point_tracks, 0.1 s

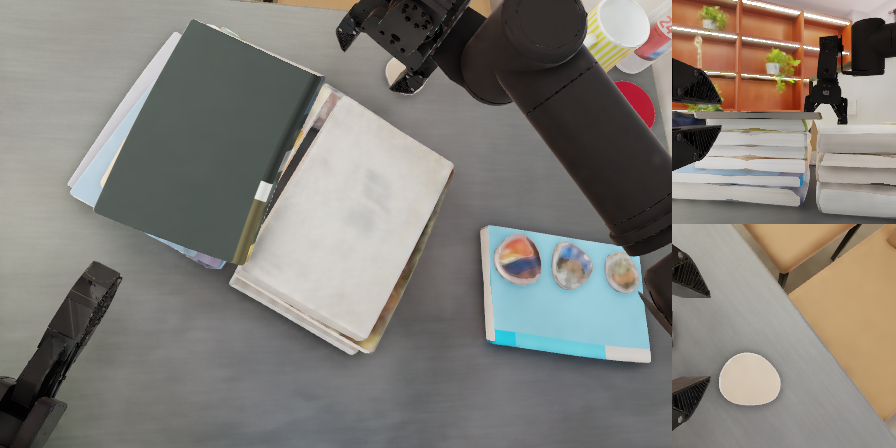R 52 -199 806, -21 5 98, 78 61 14, 72. L -216 52 593, 41 -85 34, -24 26 94, 21. Camera 733, 24 -26 -94
0: (407.7, 32.1, 0.689)
1: (348.7, 41.7, 0.800)
2: (405.2, 88.3, 0.812)
10: (28.0, 402.8, 0.552)
11: (104.8, 284.4, 0.612)
12: (100.1, 276.5, 0.573)

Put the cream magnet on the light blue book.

0: (434.8, 20.2, 0.705)
1: (373.3, 39.2, 0.818)
2: (429.1, 87.2, 0.824)
10: (28.4, 402.6, 0.552)
11: (105.1, 284.1, 0.612)
12: (100.2, 276.1, 0.573)
